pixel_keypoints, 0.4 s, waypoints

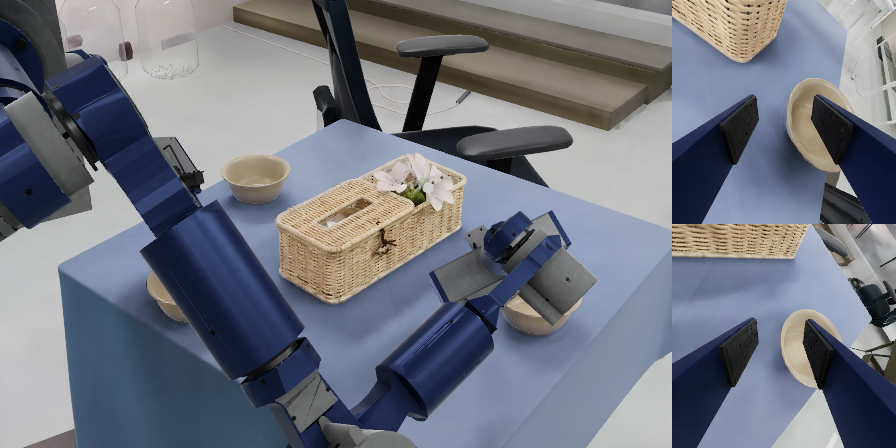R 204 72 1066, 13 20 97, 89 -46 -3, 43. L -189 28 1180, 56 83 -4, -25 12 -96, 51. Camera 715, 0 -85 -53

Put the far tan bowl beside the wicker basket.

R660562500635597500674567500 L328459503362568502382555505
